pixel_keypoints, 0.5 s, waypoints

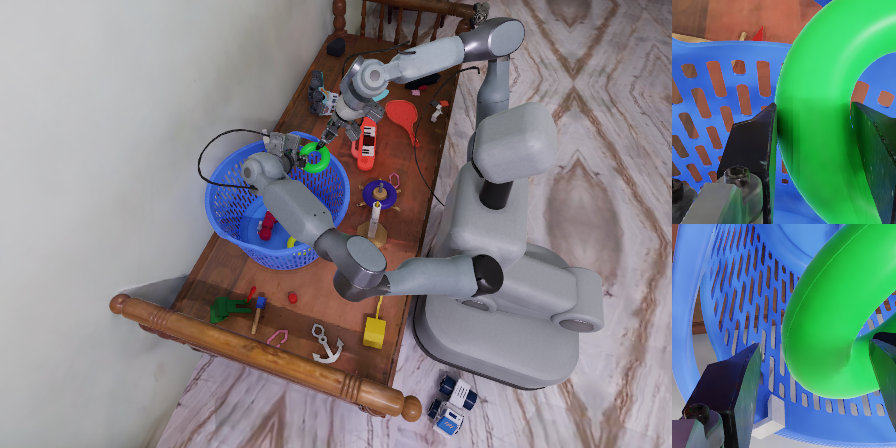R -53 -266 1121, -50 40 77, -28 76 -59, 44. L -110 -229 1128, 25 -33 91, 95 27 -17, 29. Camera 1180, 0 -51 -86

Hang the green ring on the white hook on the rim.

R500350509485377506480392511 L454406500470398502464397498
